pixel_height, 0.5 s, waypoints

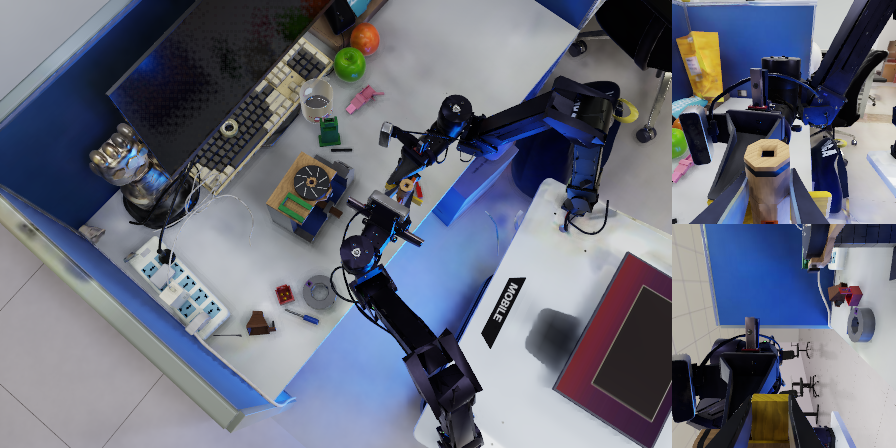R 116 1150 411, -71 -1 -71, 0 100 -1, 23. L 136 1122 383, 54 0 84, 84 -1 -54, 26. Camera 1332, 0 96 27, 100 0 0

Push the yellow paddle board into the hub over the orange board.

R389184172500498499487 L402190213501497501486
